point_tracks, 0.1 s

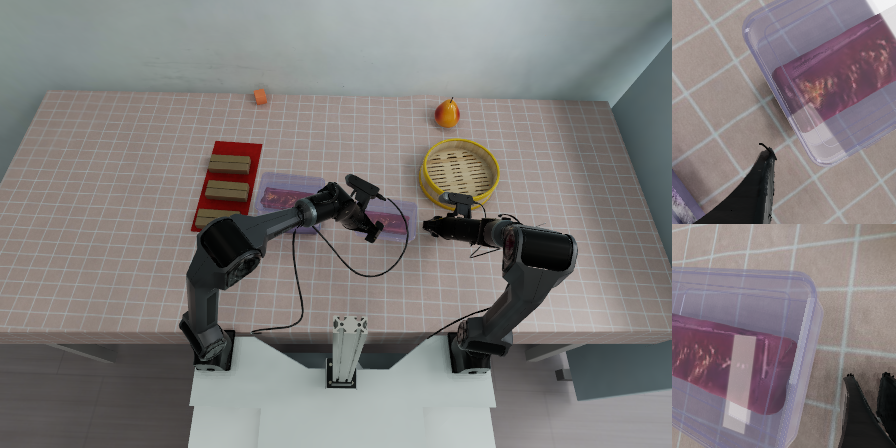R 257 4 1098, -44 -7 90, 89 12 44, 14. L 62 0 1036, 28 22 94, 79 51 -35, 94. Camera 999, 1 -46 -89
0: (461.2, 229.2, 0.990)
1: (424.9, 224.8, 1.090)
2: (434.7, 226.3, 1.106)
10: (348.4, 212.8, 0.923)
11: (378.1, 235.5, 1.015)
12: (342.4, 213.2, 1.056)

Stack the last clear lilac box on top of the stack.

0: (461.2, 229.3, 0.991)
1: (425.0, 224.9, 1.091)
2: (434.6, 226.4, 1.106)
10: (348.6, 207.1, 0.937)
11: (383.4, 226.4, 1.022)
12: (344.1, 214.2, 1.069)
